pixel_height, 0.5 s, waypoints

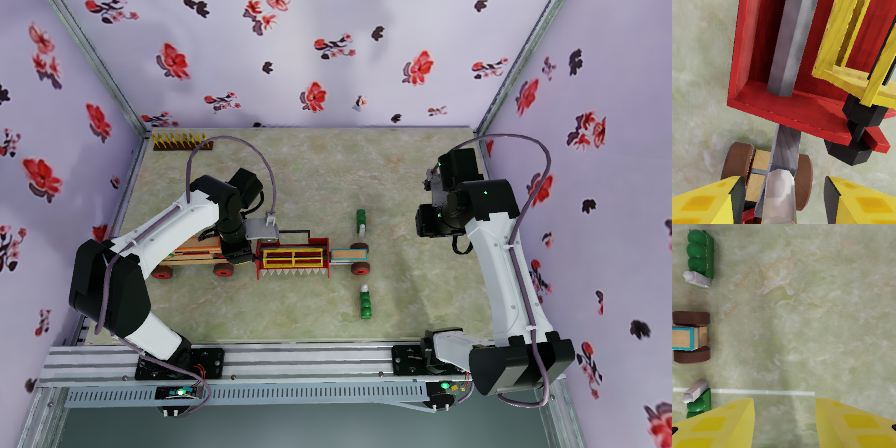R 229 682 373, -3 95 32, 100 0 8, 31. L -219 810 374, -1 100 0, 27 0 -96, 41. Camera 912, 2 88 48, 100 -2 0

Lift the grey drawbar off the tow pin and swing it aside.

R433226230500500500501 L242249098500500500499
